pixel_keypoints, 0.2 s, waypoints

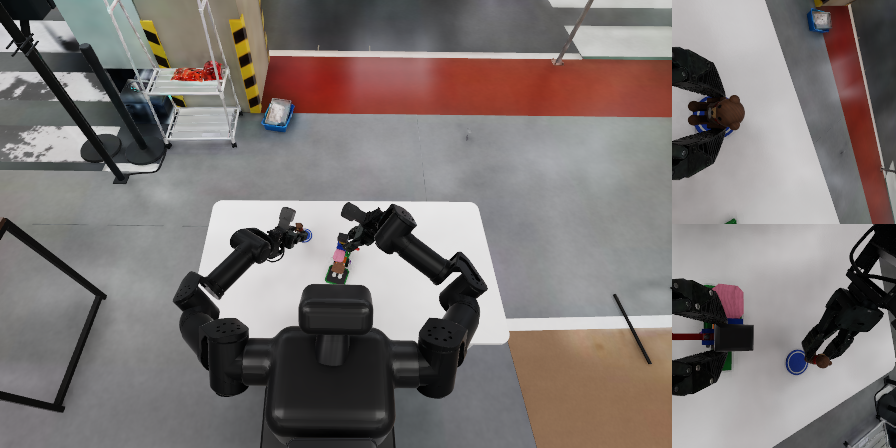R 38 70 1392, -48 32 82, 30 -82 49, 28. L -151 28 1542, 29 -17 94, 90 37 -21, 36. Camera 1384, 1 -54 -84

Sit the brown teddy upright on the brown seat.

R528514500508534502512522498 L451525487466517490461513485
